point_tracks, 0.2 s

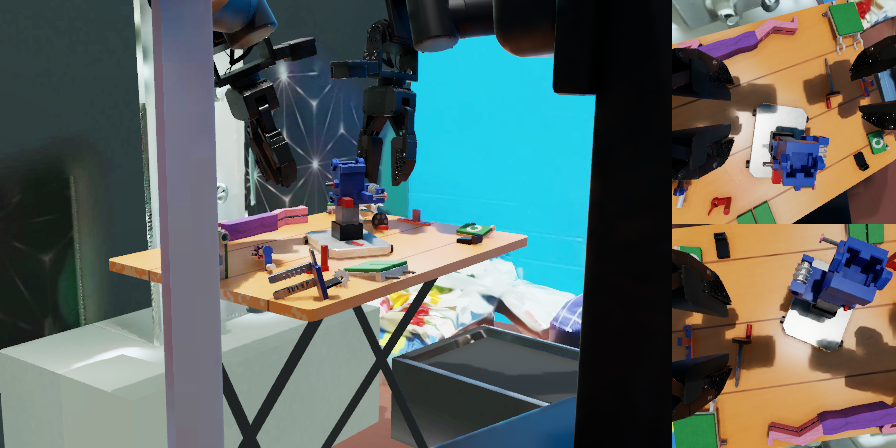R 85 -78 1509, -6 100 8, -68 -10 73, 45. L -90 -73 1381, 31 89 34, 46 17 -87, 29. Camera 311, 0 -98 -20
0: (388.8, 111.8, 1.500)
1: (397.7, 181.2, 1.486)
2: (371.3, 179.0, 1.533)
10: (255.2, 109.2, 1.340)
11: (286.5, 180.6, 1.360)
12: (274.3, 176.7, 1.402)

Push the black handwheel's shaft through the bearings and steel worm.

0: (386.1, 111.8, 1.508)
1: (396.2, 180.5, 1.491)
2: (371.0, 179.2, 1.541)
10: (255.2, 109.1, 1.340)
11: (286.7, 180.6, 1.359)
12: (274.2, 176.6, 1.403)
